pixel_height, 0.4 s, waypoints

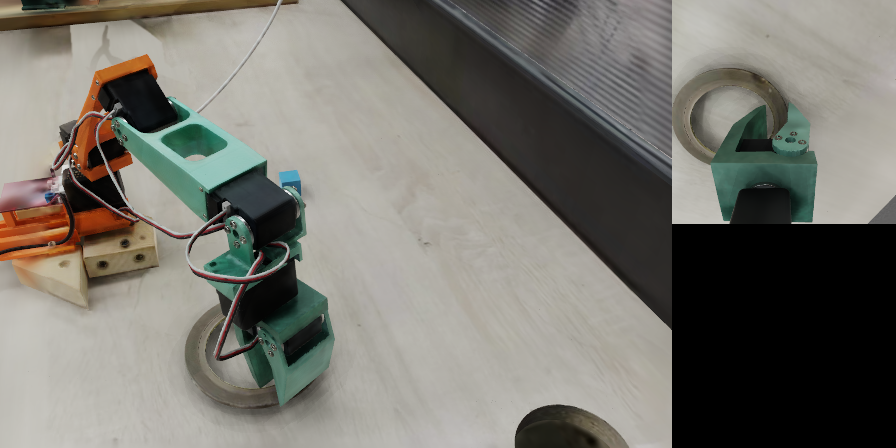R -27 347 259, 4 100 -5, 71 -7 -70, 17. Camera 367, 0 63 77, 100 0 0

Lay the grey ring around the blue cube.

R310264046499465498483
